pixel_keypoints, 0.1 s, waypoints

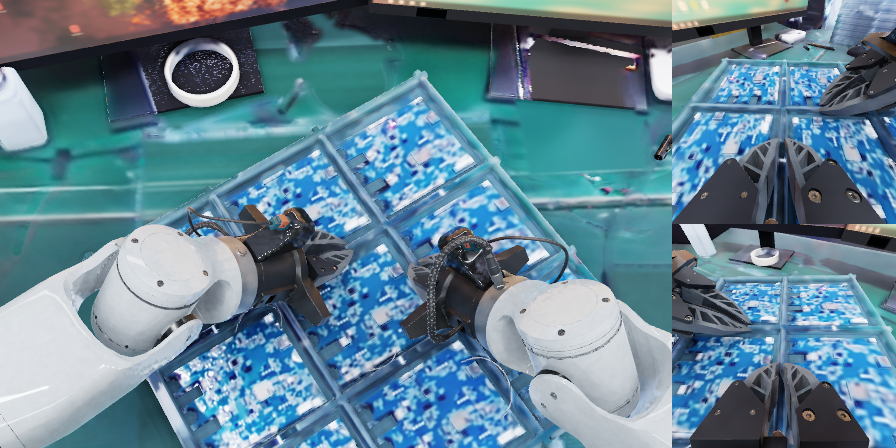R 96 52 803, -40 -23 89, 83 -49 25, 6. L 5 30 814, 66 -12 74, 55 75 -37, 6. Camera 792, 0 -42 -91

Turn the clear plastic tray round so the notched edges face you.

R657566522574554510584535511 L433610481503561497489546492
